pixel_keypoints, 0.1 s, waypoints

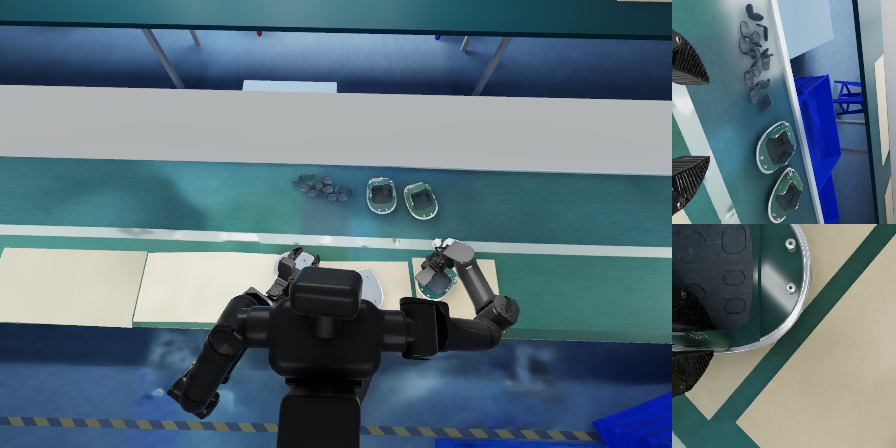R 412 208 1472, -2 34 94, -69 -68 23, 17. L -102 115 1235, 42 -54 73, 89 41 -21, 61. Camera 1506, 0 -34 -94

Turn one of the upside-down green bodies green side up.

R599560504593572505589567503 L457576500484553499463537501
